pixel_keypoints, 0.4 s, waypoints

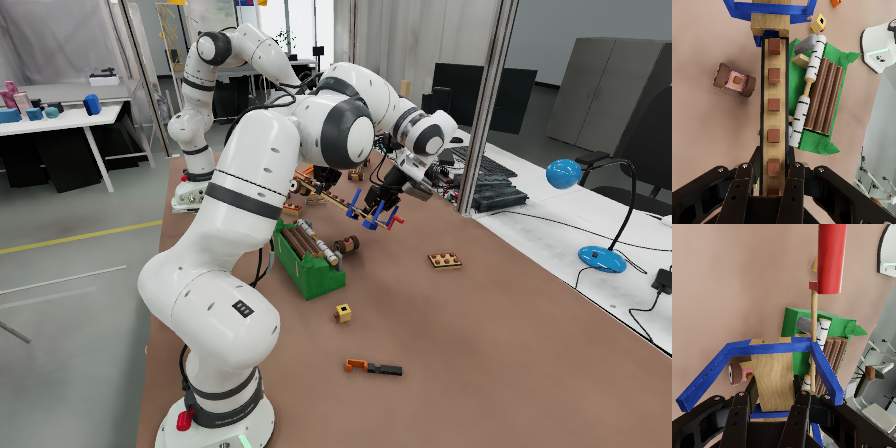R 102 -29 1032, -58 73 36, -64 -14 -75, 43. L -48 -111 1147, -27 96 4, -56 -12 -82, 32. Camera 716, 0 -85 -53

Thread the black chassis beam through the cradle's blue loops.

R557440502533485489529483517 L492400506482450517486451495
